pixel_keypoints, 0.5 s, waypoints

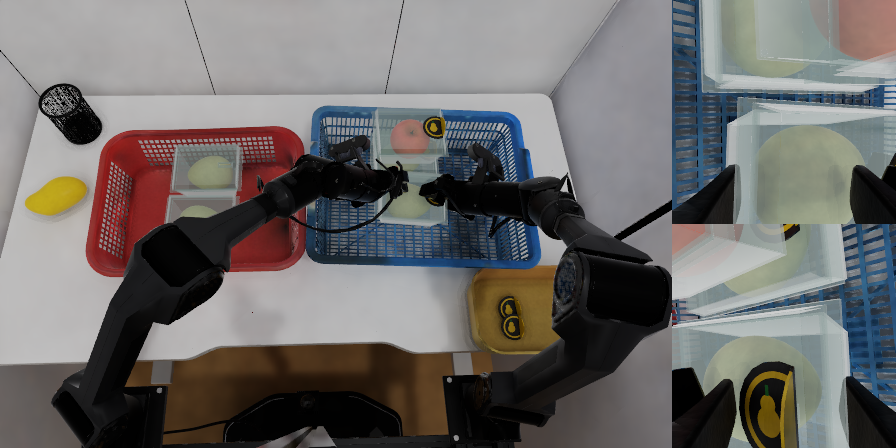R 192 -54 898, -55 -10 83, 77 33 55, 54. L 101 -66 900, 58 3 82, 80 -20 -56, 55. Camera 902, 3 -39 -92

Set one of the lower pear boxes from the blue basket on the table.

R651459494587444494610463492 L521439493571441494540455492
